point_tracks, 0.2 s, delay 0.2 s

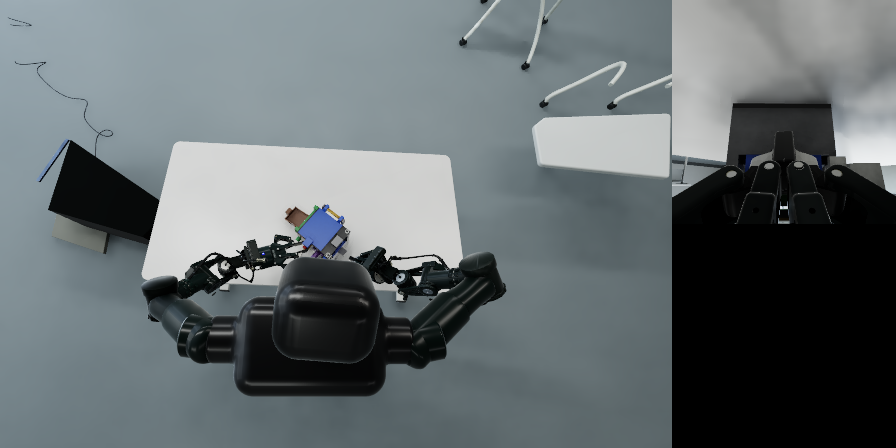R 61 130 1237, -56 -19 80, -62 74 -25, 3. L -118 82 1198, 91 -23 34, 34 89 -30, 29. Camera 1283, 1 -31 -95
0: (373.8, 269.4, 1.141)
1: (354.4, 257.1, 1.240)
2: (350.6, 261.9, 1.235)
10: (269.8, 256.1, 1.158)
11: (305.0, 253.5, 1.191)
12: (300.7, 240.9, 1.205)

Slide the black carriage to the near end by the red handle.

0: (373.8, 269.3, 1.141)
1: (354.4, 257.0, 1.240)
2: (350.6, 261.9, 1.234)
10: (268.5, 254.5, 1.159)
11: (303.5, 251.2, 1.194)
12: (299.1, 238.9, 1.208)
